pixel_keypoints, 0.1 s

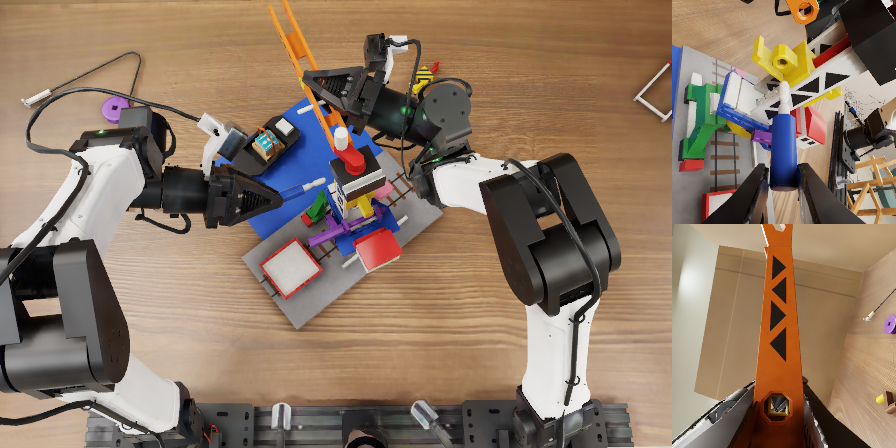R -33 -193 760, -94 -35 -5, -9 11 99, 22. L -88 -36 769, 94 6 34, 29 37 -88, 14. Camera 890, -1 -31 -95

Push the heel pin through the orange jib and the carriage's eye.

R555347526475301547474309518 L346450500437464508435457492
